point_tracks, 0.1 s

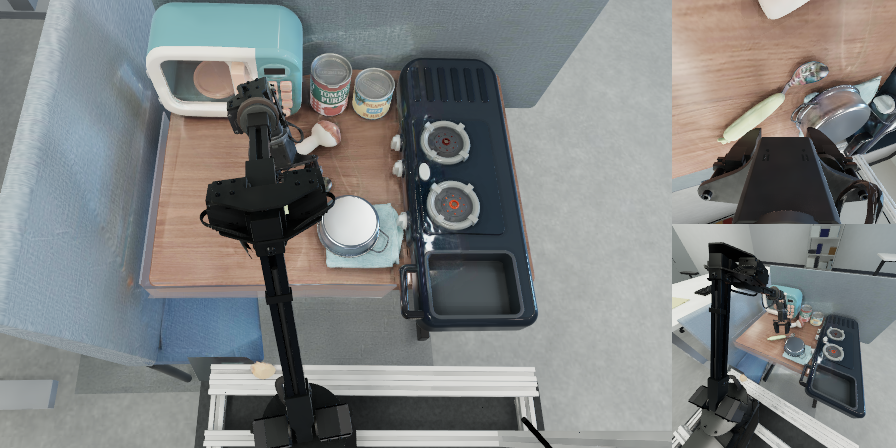R -62 -44 746, 26 79 55, 96 -16 -22, 44. Camera 732, 5 -38 -92
0: (267.8, 121.4, 0.680)
1: (274.4, 198.1, 0.753)
2: (315.2, 190.7, 0.739)

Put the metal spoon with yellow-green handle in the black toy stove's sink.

0: (273.0, 122.2, 0.670)
1: (273.3, 194.8, 0.753)
2: (314.7, 193.8, 0.735)
